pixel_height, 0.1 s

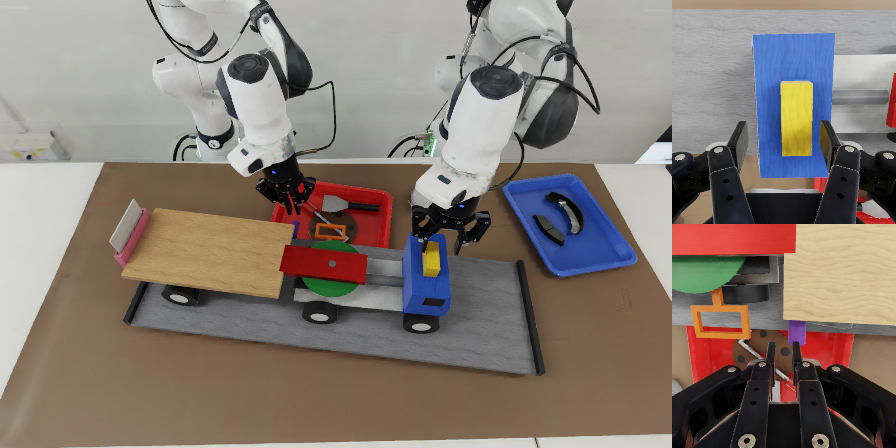R -74 702 547, 17 98 -9, -98 18 11, 16. L 224 637 405, 0 99 -16, -99 2 10, 60. Camera 907, 3 81 58, 100 -3 0

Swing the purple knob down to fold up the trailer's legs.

R279178269498501497520 L442218334498503502501
